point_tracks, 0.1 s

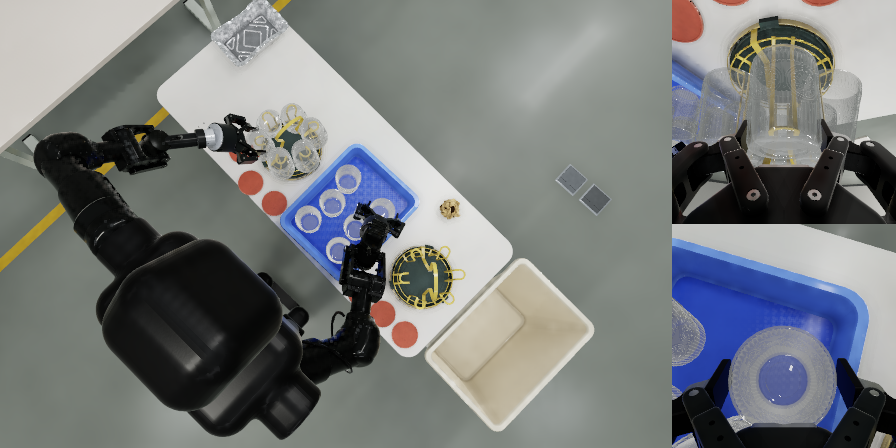R 142 -44 1321, 26 -45 85, 90 43 -5, 87. L -223 -240 1270, 58 -8 81, -31 -94 12, 69. Camera 1388, 0 -13 -99
0: (375.8, 227.4, 1.218)
1: (367.1, 201.9, 1.323)
2: (399.3, 216.9, 1.318)
10: (226.7, 138.3, 1.172)
11: (254.8, 127.4, 1.275)
12: (263.5, 155.5, 1.264)

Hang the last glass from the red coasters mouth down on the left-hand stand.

0: (375.8, 226.9, 1.219)
1: (366.9, 201.4, 1.324)
2: (399.3, 216.4, 1.319)
10: (227.1, 138.4, 1.174)
11: (255.9, 129.7, 1.276)
12: (263.2, 153.3, 1.266)
